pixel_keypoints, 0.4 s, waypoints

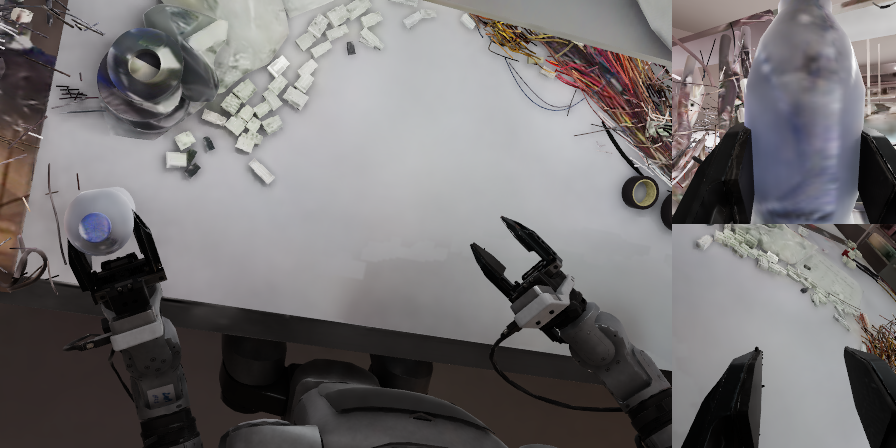R 189 16 819, -70 -71 8, 61 -65 -45, 45. L -228 -1 661, -12 -80 -58, 92 -31 23, 49. Camera 869, 21 11 -97

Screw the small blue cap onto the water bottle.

R727626500 L305633505283494499258505514
